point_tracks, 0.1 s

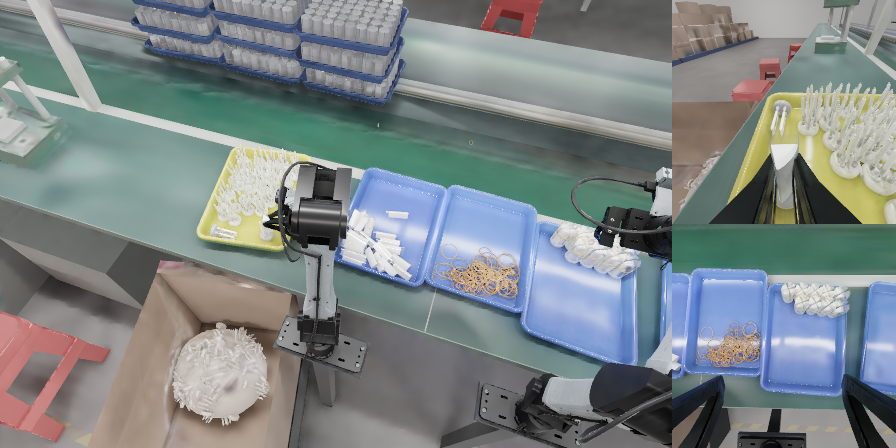R 528 27 707, 13 11 99, 95 26 -16, 98. L -170 -6 999, -97 6 22, 8 -82 56, 16. Camera 923, -1 -55 -84
0: (676.7, 233.6, 0.589)
1: (594.0, 230.5, 0.717)
2: (664.1, 247.8, 0.698)
10: (314.5, 218.7, 0.972)
11: (270.4, 215.9, 1.009)
12: (268.0, 227.3, 0.989)

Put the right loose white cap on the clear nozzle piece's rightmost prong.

0: (676.7, 233.6, 0.589)
1: (594.0, 230.5, 0.717)
2: (664.2, 247.7, 0.698)
10: (315.4, 220.9, 0.986)
11: (271.5, 218.2, 1.020)
12: (269.4, 228.4, 1.002)
